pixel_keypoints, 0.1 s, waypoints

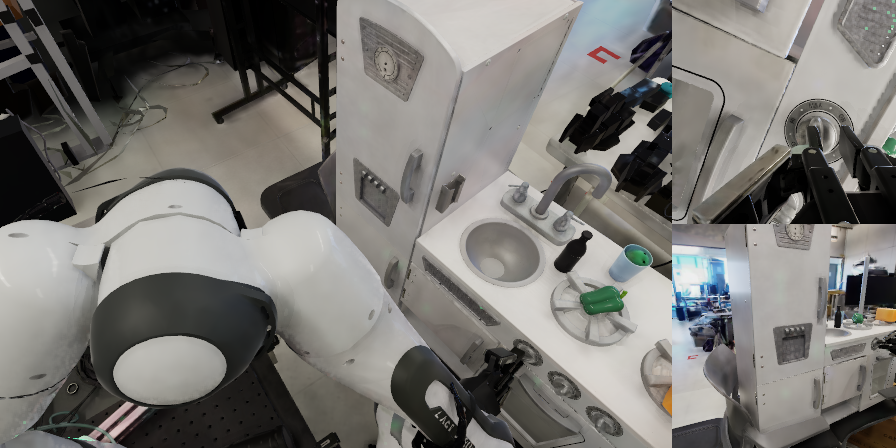R 319 240 772, 74 -36 57, -8 -89 -45, 21. Camera 987, 0 -60 -80

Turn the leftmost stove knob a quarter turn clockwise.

R645763508681715505683693508
